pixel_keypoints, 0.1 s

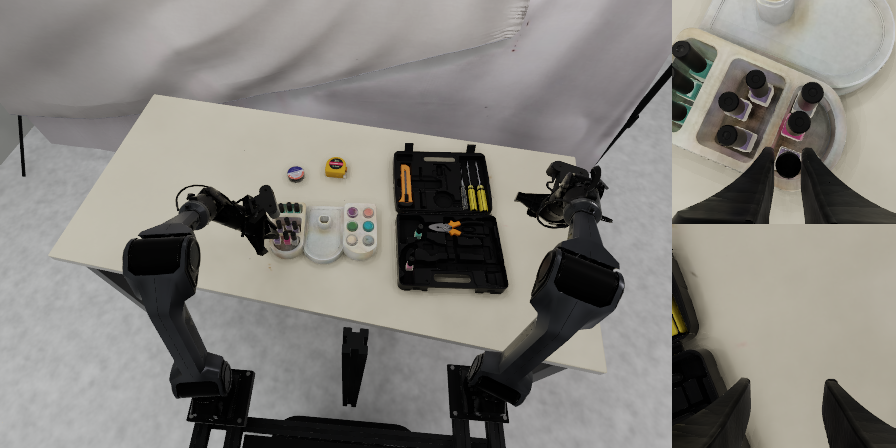R 505 -21 964, 19 19 96, 89 38 -25, 40. L -161 20 1012, 49 28 82, 32 82 -47, 13. Camera 962, -2 -51 -86

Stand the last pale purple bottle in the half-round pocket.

R723470500691479501720495499 L406490510439516511437507505
